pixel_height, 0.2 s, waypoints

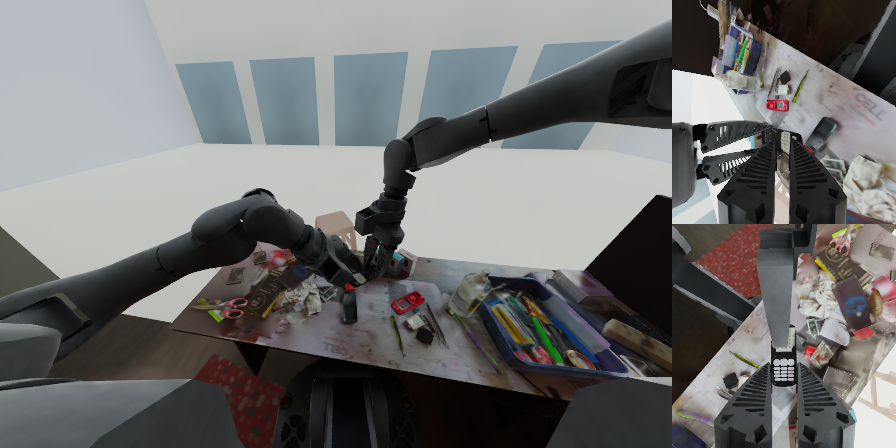R 106 440 423, -15 98 -9, -49 0 87, 45. L 54 425 388, 54 78 31, -68 62 -39, 23. Base. Camera 608, -1 54 84, 100 2 0

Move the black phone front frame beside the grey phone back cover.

R373269168500500500496 L357274184496500507502 B500500500
